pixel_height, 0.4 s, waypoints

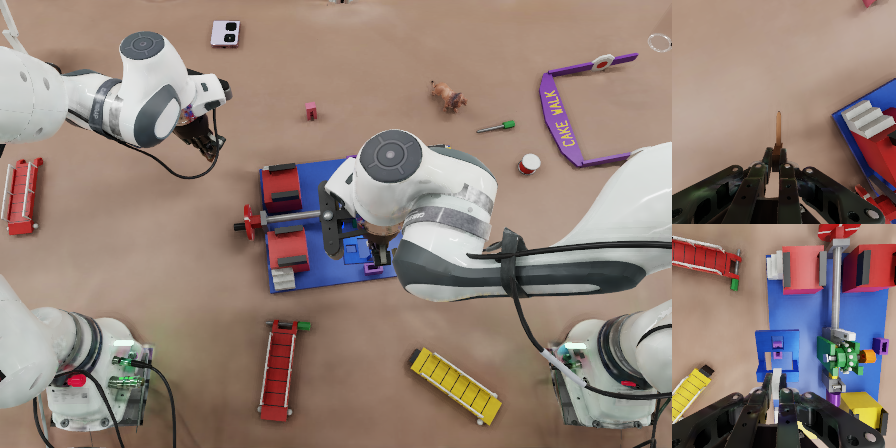R 67 813 275, 2 100 4, -13 -4 99, 10. L -301 933 530, 3 100 1, 92 -2 -39, 9. Camera 1027, -1 94 35, 100 1 0

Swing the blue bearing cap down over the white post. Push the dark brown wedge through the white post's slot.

R371209222496499504490 L206148110500523503491
